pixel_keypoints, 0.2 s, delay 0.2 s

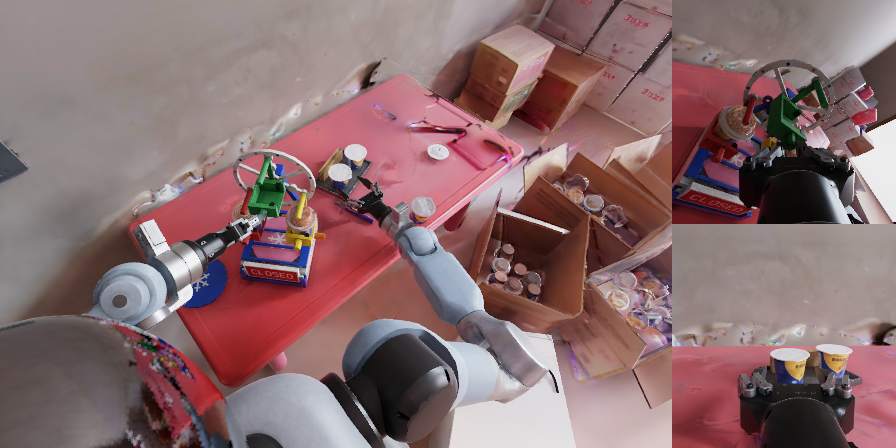R 38 -124 1082, -60 -61 52, 80 -50 33, 76. L -162 -15 764, 51 -41 76, 70 -31 -64, 16. Camera 883, 0 -55 -83

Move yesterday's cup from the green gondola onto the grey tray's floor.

R541476488501454487527430491 L384528499429488506424493493
